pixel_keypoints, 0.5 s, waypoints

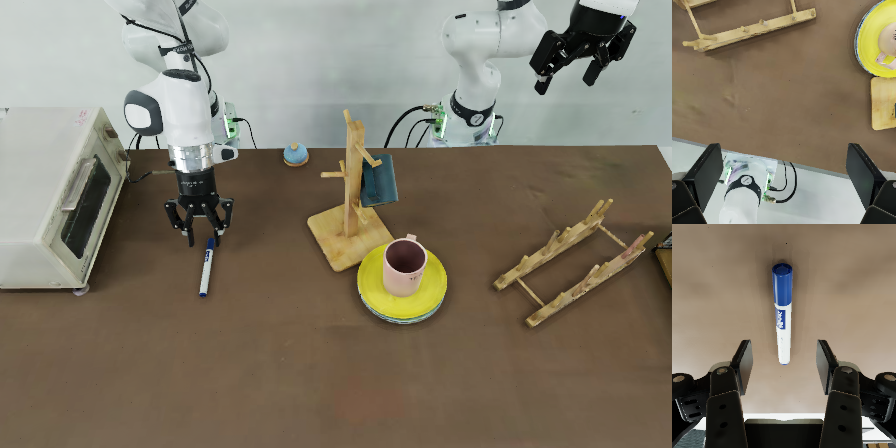R -281 37 1004, 0 92 40, 100 -1 1, 52. L 376 -225 775, -1 59 81, -96 21 -17, 87. Camera 892, 1 -59 -81

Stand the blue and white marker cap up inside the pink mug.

R367472533358547531388547531 L758195500698305501752289499
